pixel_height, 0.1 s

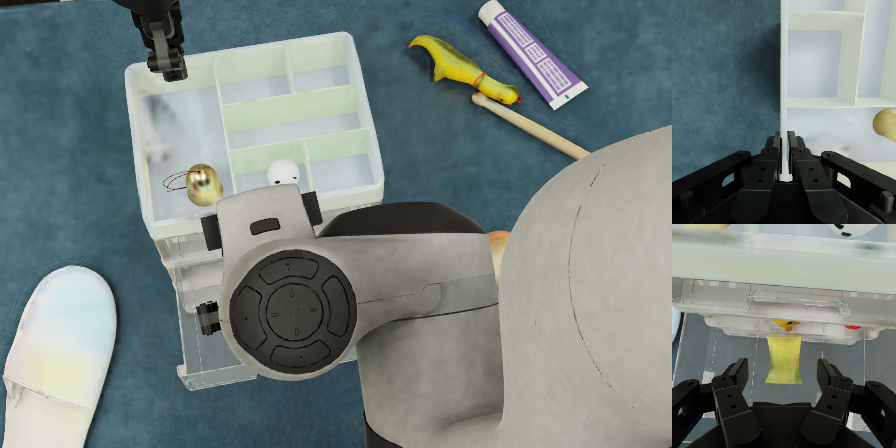R -57 739 282, -10 92 38, 97 0 26, 63. L -150 620 469, 0 100 -1, 19 -1 -98, 5. Camera 858, 0 90 44, 100 0 0

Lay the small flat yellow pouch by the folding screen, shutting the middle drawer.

R276299104499500500501 L172060237500500500495
